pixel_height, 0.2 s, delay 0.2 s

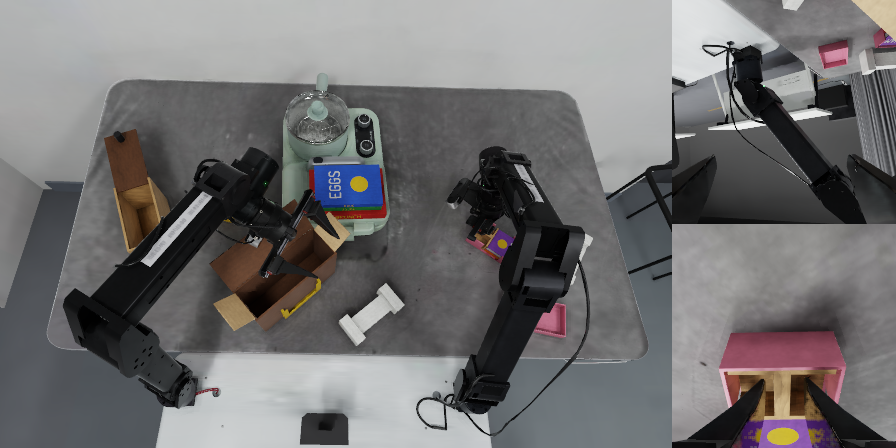R 401 901 372, 20 97 -14, 60 -1 80, 22. L 3 680 226, 80 49 -35, 46 -12 88, 76. Camera 941, 4 92 39, 100 -4 0

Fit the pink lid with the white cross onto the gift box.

R505234120498487492501 L323255261500500500499
